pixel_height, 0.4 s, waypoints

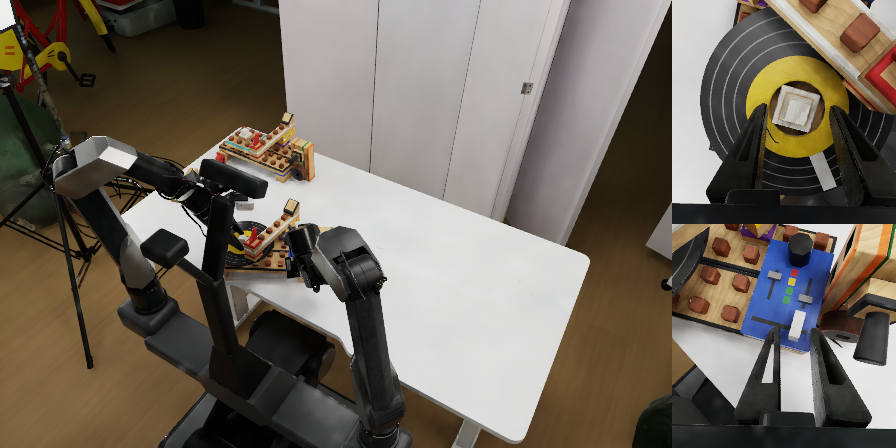R -77 957 864, -16 65 75, 98 1 20, 21. L -243 931 918, 49 87 10, 20 0 -98, 51. Camera 1042, 0 69 72, 100 0 0

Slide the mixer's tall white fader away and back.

R306261086500500500499 L239236116499532500501
